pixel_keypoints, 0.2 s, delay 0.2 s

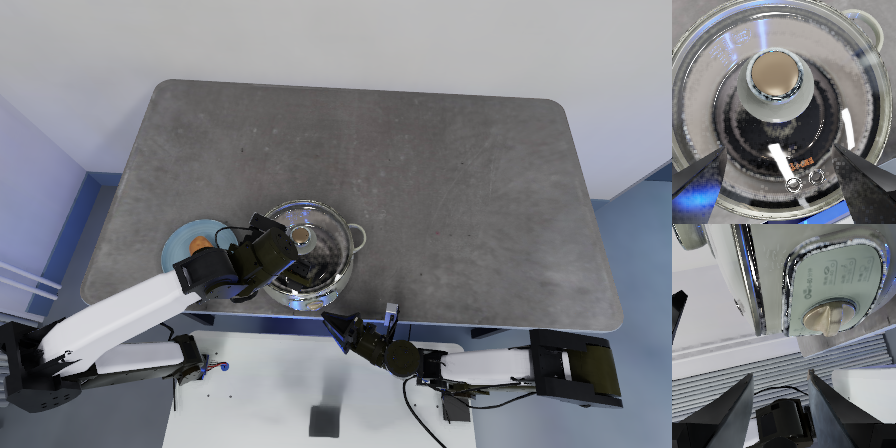R -20 203 750, -84 -39 37, 5 64 77, 32. L -104 69 717, 22 -7 97, 90 39 -18, 66. Camera 902, 2 -42 -91

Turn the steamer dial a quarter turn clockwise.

R541687500490634496492651503 L424564491470557491430530492
